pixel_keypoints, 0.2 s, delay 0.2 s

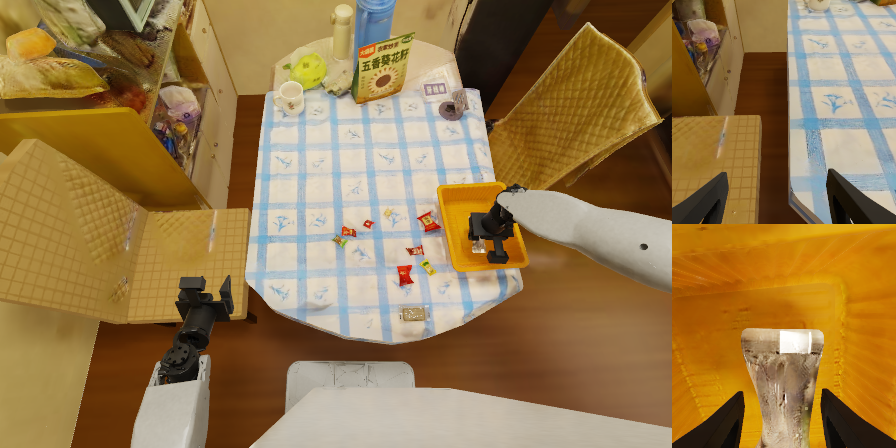R 406 35 944, 1 39 92, -100 -3 2, 46. L -285 134 782, 0 -63 78, 100 0 0, 61. Base. Head 0 66. Camera 959, 0 -40 -92

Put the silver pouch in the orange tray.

R656499529648524526628524525 L364650500399585500362585500
